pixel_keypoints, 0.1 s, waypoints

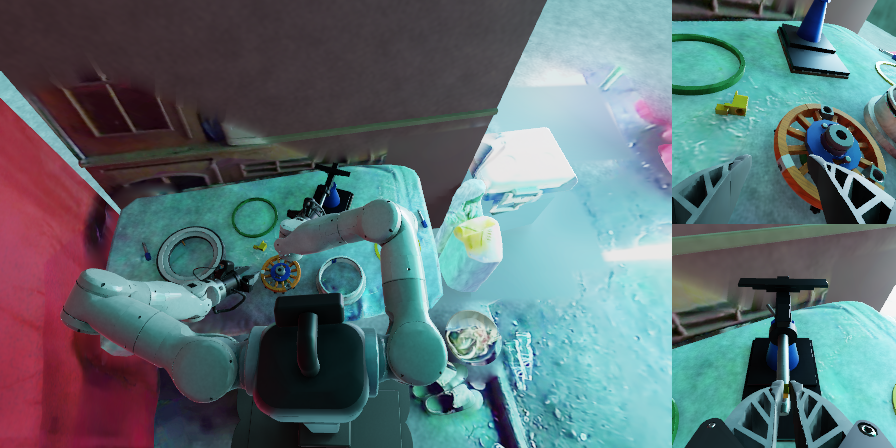R -63 -47 1335, 24 -40 89, 96 25 -14, 7. L -282 160 1341, 51 -24 83, 85 28 -44, 44. Camera 1320, 0 -50 -86

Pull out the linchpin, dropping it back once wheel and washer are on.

R470497491478475492483477493 L390591501424577499408566502
